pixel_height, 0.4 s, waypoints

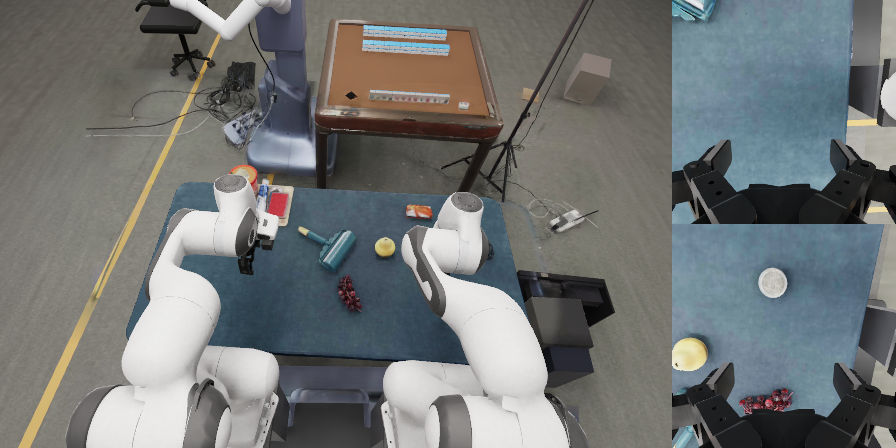R 301 966 509, 0 100 2, 4 2 -100, 85. L -222 946 526, -1 100 -2, -9 -2 -100, 85. Camera 1255, 2 82 57, 100 -2 0

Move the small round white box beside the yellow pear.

R444283128498458500500
